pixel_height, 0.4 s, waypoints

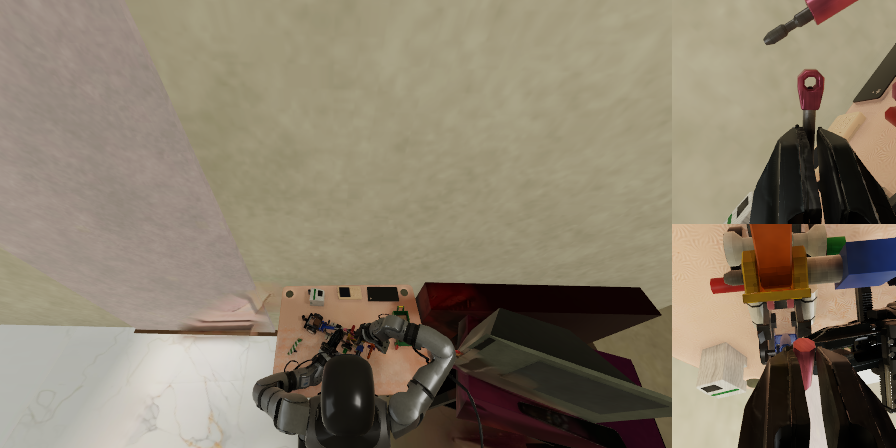R 98 1008 308, -42 89 16, -46 -5 -89, 9. L 40 1045 334, 55 -19 81, 61 76 -23, 5. Camera 1145, 2 77 64, 100 -2 0

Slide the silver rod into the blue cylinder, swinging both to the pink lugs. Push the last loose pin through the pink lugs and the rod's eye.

R356336138500500500491 L343334090504502515495
